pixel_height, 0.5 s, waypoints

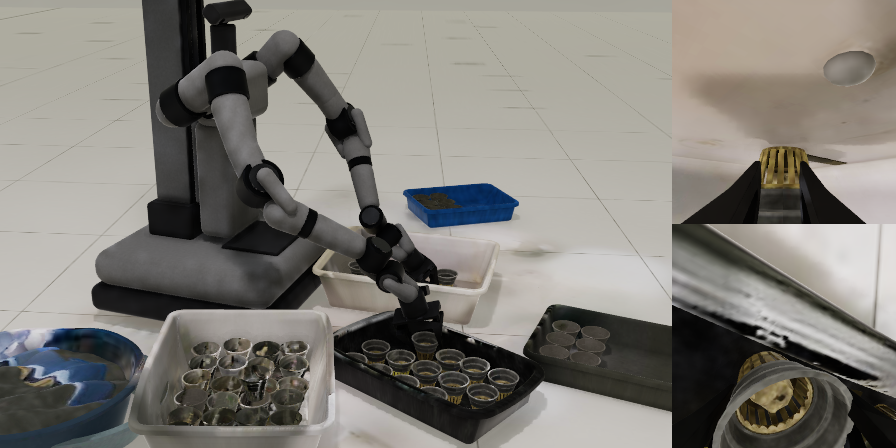R 203 845 1527, 32 95 4, 93 -31 -20, 56. L 260 863 1894, 59 77 24, -38 0 93, 22. Camera 893, 0 34 94, 100 0 0

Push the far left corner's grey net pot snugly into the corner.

R428310140499501502459 L454280029500499500501
